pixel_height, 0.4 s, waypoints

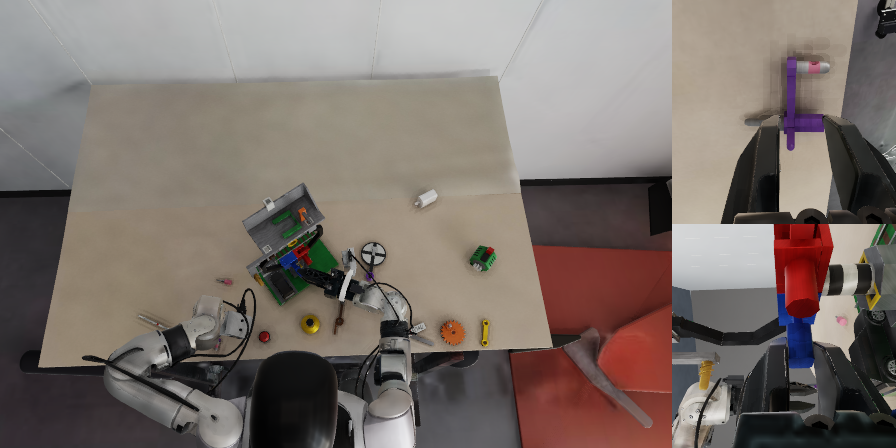R -69 1004 291, -95 1 32, 0 100 -2, 14. L -280 1040 156, -21 97 -13, -8 -15 -99, 24. Camera 1092, 1 92 38, 100 -1 0

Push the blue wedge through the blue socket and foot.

R301272089501501499486 L208336053500500500501
